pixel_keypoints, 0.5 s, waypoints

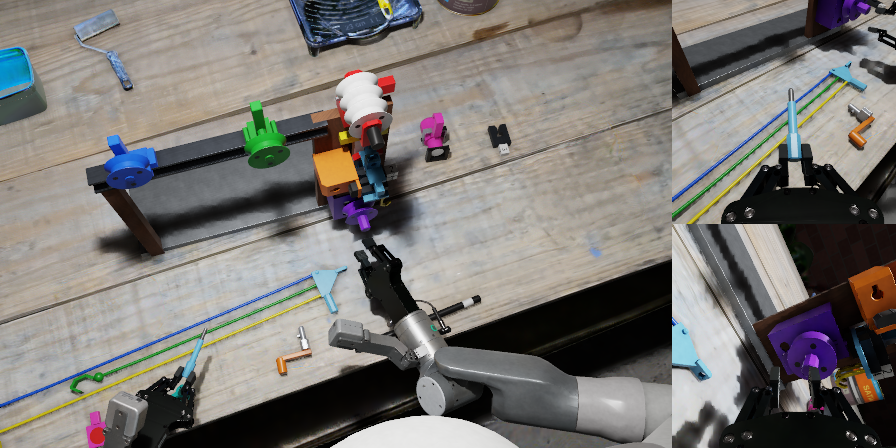R 51 47 1027, -46 -76 47, 35 -64 -68, 26. L -228 232 937, 35 -65 68, 93 33 -16, 12. Camera 1067, 0 -39 -92

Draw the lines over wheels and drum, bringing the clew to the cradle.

R572631495525564502531535498 L261833466319723453307714451
